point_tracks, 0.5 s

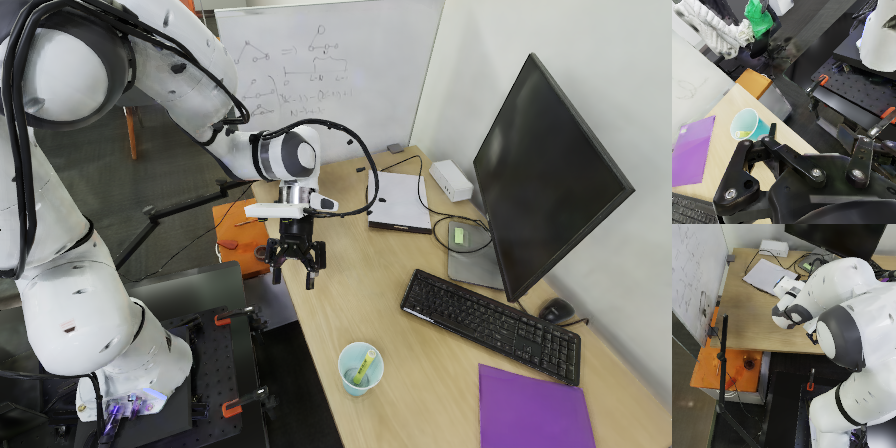R -95 139 710, -6 100 -6, -87 -3 50, 88. Camera 821, 4 -67 -74
0: (296.1, 232.6, 0.717)
1: (312.8, 290.6, 0.683)
2: (273.3, 284.5, 0.737)

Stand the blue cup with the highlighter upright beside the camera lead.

0: (309.1, 274.5, 0.798)
1: (347.4, 313.4, 0.758)
2: (303.5, 330.4, 0.742)
